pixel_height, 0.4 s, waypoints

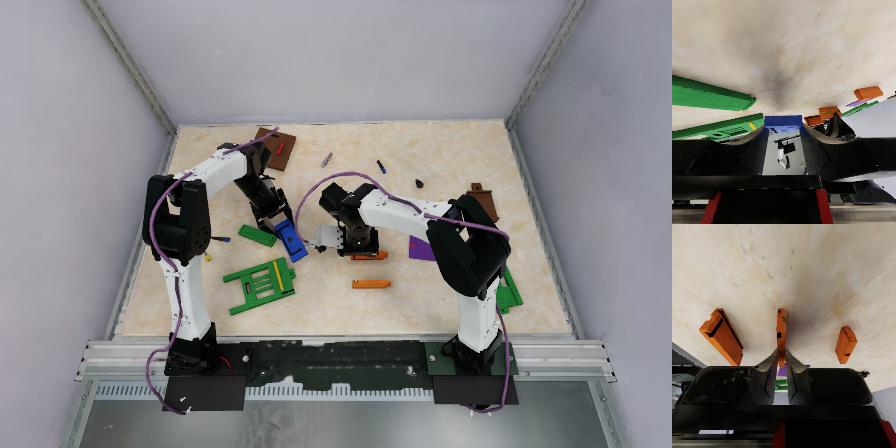R 67 826 366, 0 100 0, -1 0 100, 10. L -161 811 432, 38 91 -20, 86 -26 45, 46. Camera 862, -2 88 48, 100 3 0

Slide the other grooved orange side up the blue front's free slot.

R371253035500500499490 L285230051500500500488
